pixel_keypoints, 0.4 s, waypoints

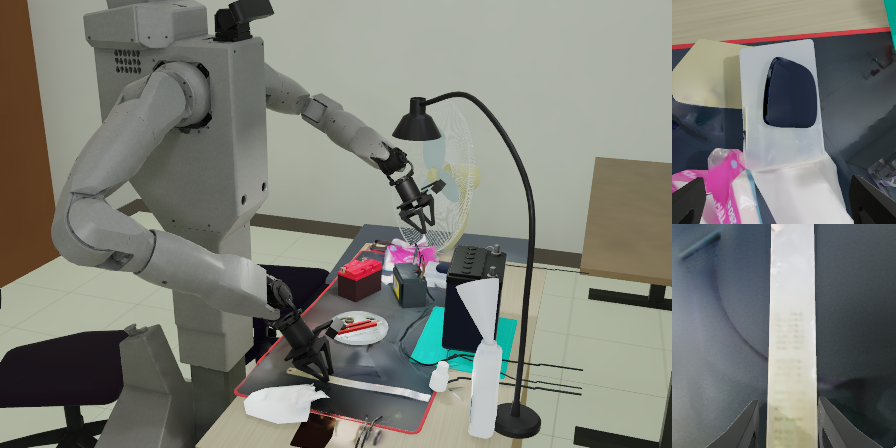R -21 334 1661, 56 81 15, -33 39 -86, 31. L 259 6 2115, 48 88 5, -45 30 -84, 75. Camera 896, 0 -94 -34

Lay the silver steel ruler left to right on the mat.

R460661500493716497488732503 L570449500583513498596497502
